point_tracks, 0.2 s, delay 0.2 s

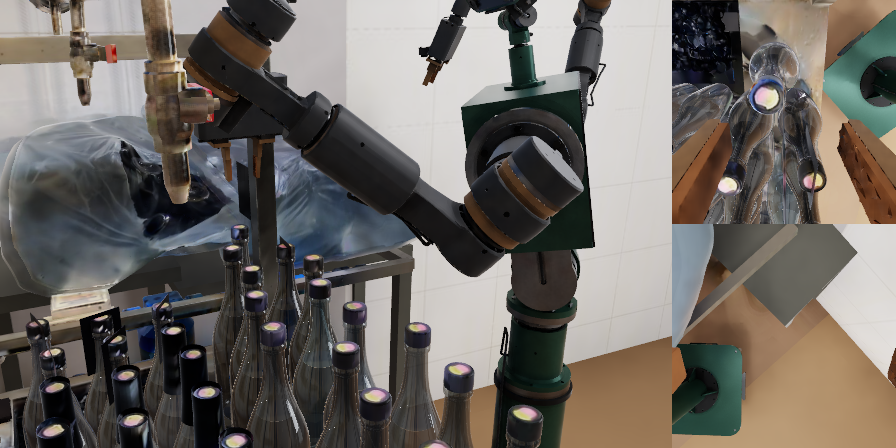R 238 -367 1609, -36 85 39, 32 -28 91, 72. L -148 -84 1004, -2 93 36, 89 -15 43, 38. Base. Head 34 40. Camera 606, 0 -95 -31
0: (450.0, 33.6, 1.563)
1: (426.3, 80.6, 1.568)
2: (433.0, 78.0, 1.651)
10: (239.7, 94.6, 0.961)
11: (259.8, 168.9, 1.016)
12: (224.6, 173.0, 0.991)
base: (0.000, 0.000, 0.000)
head: (0.599, 0.699)

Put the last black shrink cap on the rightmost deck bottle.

10: (236.6, 98.6, 0.953)
11: (254.4, 173.4, 1.009)
12: (222.2, 176.9, 0.986)
head: (0.596, 0.699)
